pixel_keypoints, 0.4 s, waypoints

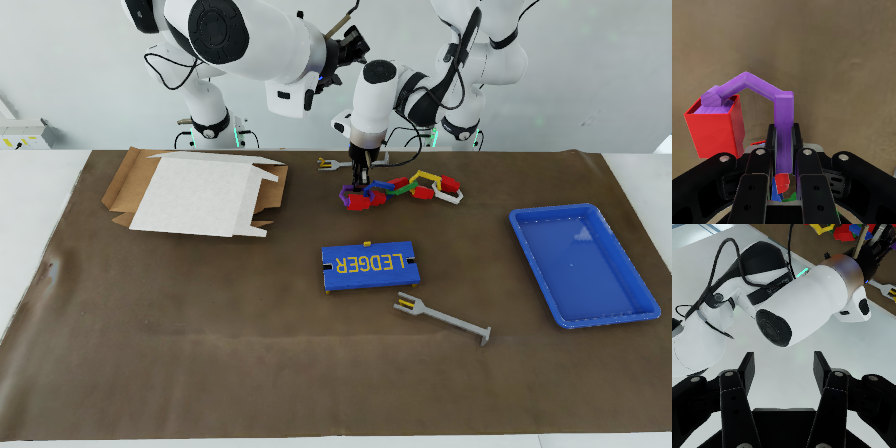R 24 -281 717, 45 -22 87, -74 46 50, 56. L 56 -103 1074, -9 61 79, -10 -80 60, 14. Camera 876, 2 -58 -82

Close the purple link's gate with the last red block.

R480255500528250502499288498 L516409512513450510513459518
